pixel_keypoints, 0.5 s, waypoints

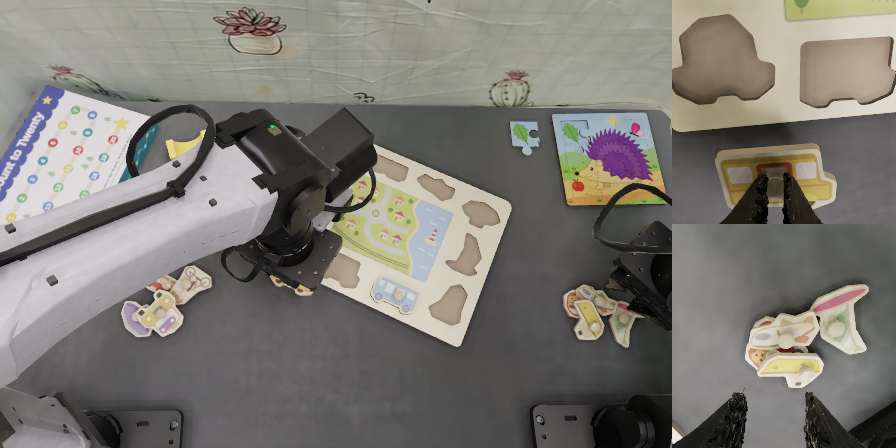R 336 79 548, -2 31 95, 67 71 -22, 32. L -51 56 577, 1 42 91, 87 44 -21, 10. Camera 627, 1 -29 -96

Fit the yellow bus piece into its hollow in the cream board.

R857576529767578524804631524 L498505522506552530492542524
